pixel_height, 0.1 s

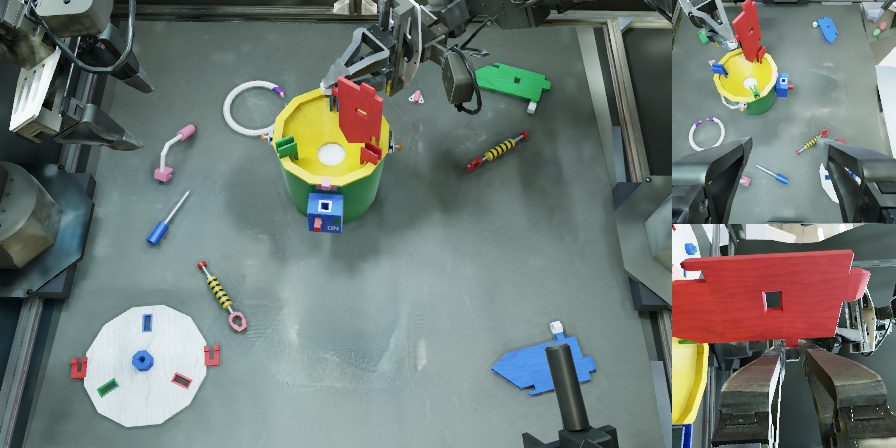R -11 600 474, -76 2 -65, -1 -100 -2, 10. L -204 528 384, 64 77 -2, -3 0 -100, 62. Camera 836, -1 90 44, 100 1 0

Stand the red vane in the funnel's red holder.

R330089229500500500490 L138113308500500500501
